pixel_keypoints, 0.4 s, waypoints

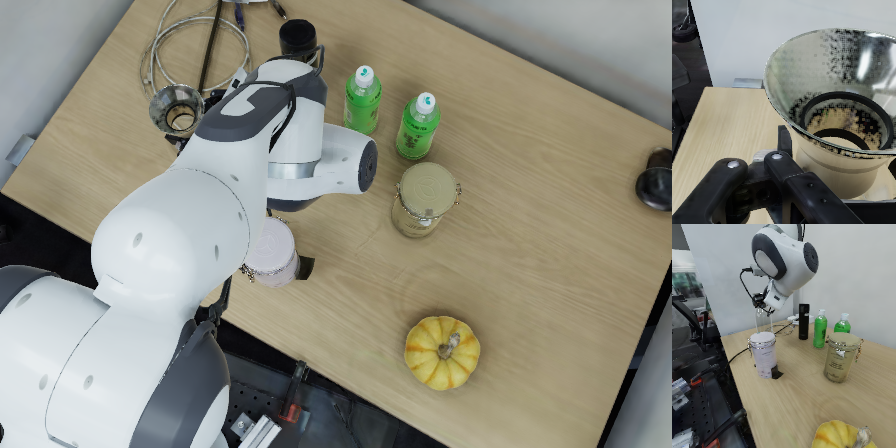R -240 -158 1055, -83 -25 50, 41 -88 24, 58. Camera 1230, 0 -24 -97

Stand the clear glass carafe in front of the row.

R501382498436361506449333496
